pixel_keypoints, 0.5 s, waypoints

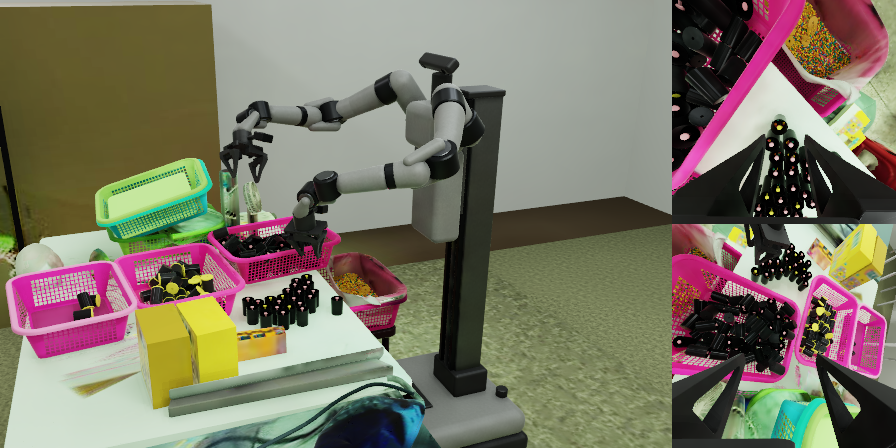R -260 -136 1928, 11 96 -27, -67 -13 -73, 83. L -70 80 1818, 11 84 54, 92 11 -37, 46. Camera 807, 0 -94 -34

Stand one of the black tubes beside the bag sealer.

R407372500425434502395425498 L467526517484583516460576518
